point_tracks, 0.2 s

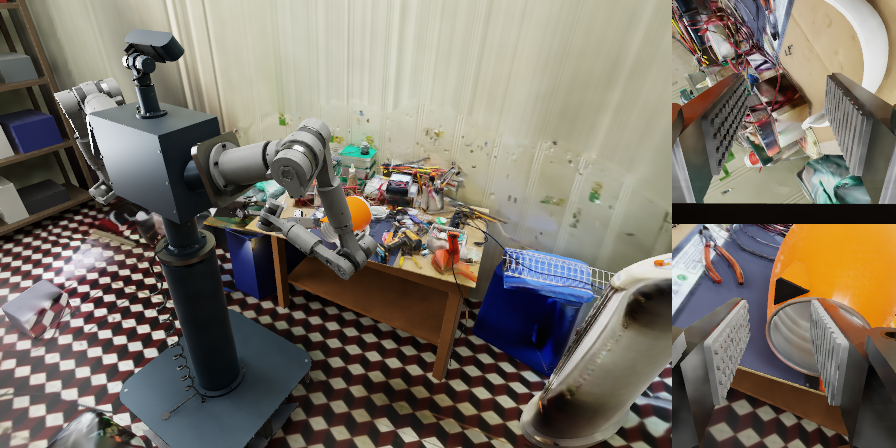R -82 4 1444, 41 -1 91, 89 -19 -41, 33. L -307 -61 1574, 72 7 69, -54 69 49, 43. Camera 910, 0 -84 -54
0: (298.2, 225.4, 1.335)
1: (308.2, 226.4, 1.455)
2: (320.4, 223.8, 1.434)
10: (234.3, 206.2, 1.491)
11: (257.4, 214.6, 1.590)
12: (264.2, 203.7, 1.559)

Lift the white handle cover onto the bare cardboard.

done
